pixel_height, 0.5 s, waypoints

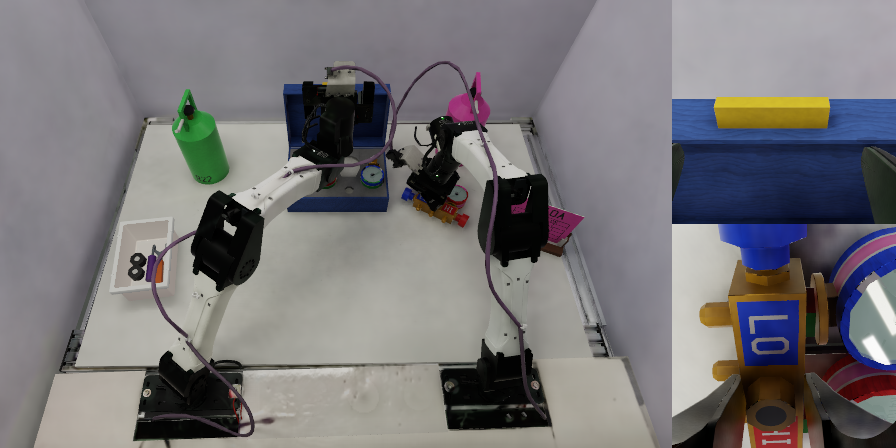R 255 895 618, -17 98 10, 50 0 86, 30. L 9 681 764, 0 -1 100, 100 0 0, 92. Camera 939, 0 85 52, 100 0 0

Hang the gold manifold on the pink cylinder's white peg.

R437198066500500500470 L338095257500500500501
